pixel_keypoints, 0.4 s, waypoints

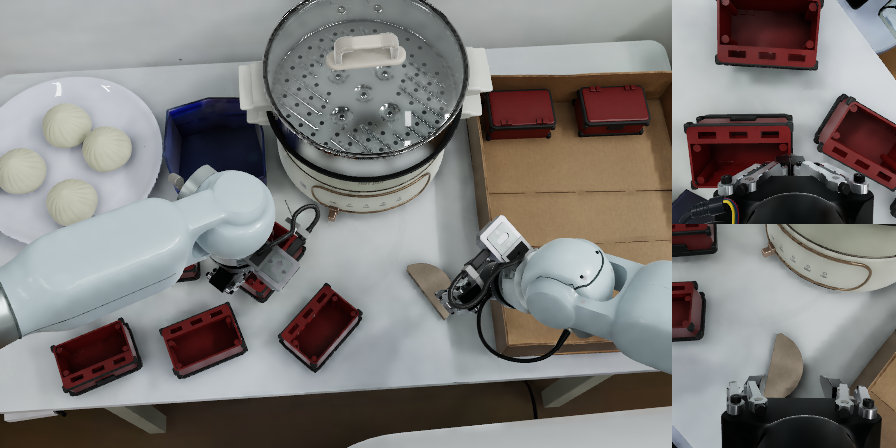R 173 83 1087, -28 7 96, 72 -64 26, 64. L -143 84 1092, -10 32 94, -59 74 -32, 3. Camera 1094, 0 -39 -92

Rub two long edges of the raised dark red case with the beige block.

R636600531584615532626574527 L389526445414590442421575441
